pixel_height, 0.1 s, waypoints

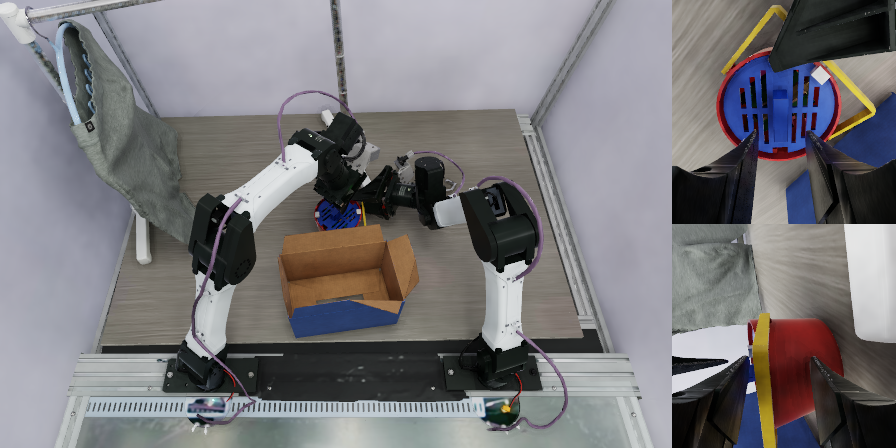R 45 886 586, -88 30 37, 31 95 -2, 50. L -7 829 544, 28 93 25, 73 -4 -68, 36. Camera 950, -1 86 51, 100 2 0

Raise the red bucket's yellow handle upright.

R360196074507504499501 L320203148510502496501
